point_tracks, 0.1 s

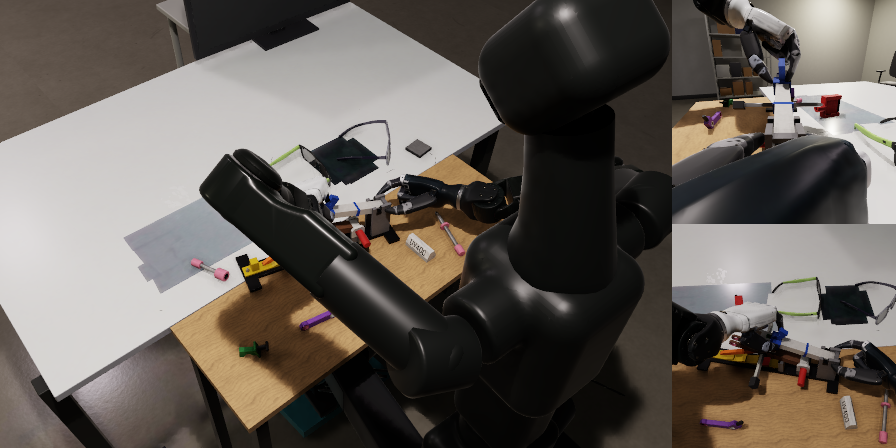R 99 -43 1358, -92 28 -27, -39 -68 62, 36, tips -31 82 170, -32 139 178, -33 99 117, -52 101 114, -69 103 109. L -11 -28 1293, 34 40 85, -19 -86 48, 20, tips -7 90 172, -7 133 184, 6 98 122, 25 101 123, 44 103 122. Camera 1054, 0 -68 -74
0: (432.4, 189.0, 1.390)
1: (388.5, 212.7, 1.341)
2: (377.1, 195.2, 1.376)
3: (-0.031, 0.082, 0.170)
4: (-0.032, 0.139, 0.178)
5: (-0.033, 0.099, 0.117)
6: (-0.052, 0.101, 0.114)
7: (-0.069, 0.103, 0.109)
10: (308.3, 183.5, 1.191)
11: (328.9, 202.0, 1.302)
12: (332.5, 218.7, 1.283)
13: (-0.007, 0.090, 0.172)
14: (-0.007, 0.133, 0.184)
15: (0.006, 0.098, 0.122)
16: (0.025, 0.101, 0.123)
17: (0.044, 0.103, 0.122)

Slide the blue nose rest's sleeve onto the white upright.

0: (431.3, 190.7, 1.387)
1: (384.0, 209.3, 1.347)
2: (379.8, 203.1, 1.360)
3: (-0.031, 0.081, 0.170)
4: (-0.032, 0.138, 0.177)
10: (312.1, 184.0, 1.194)
11: (334.1, 206.3, 1.301)
12: (335.9, 214.7, 1.291)
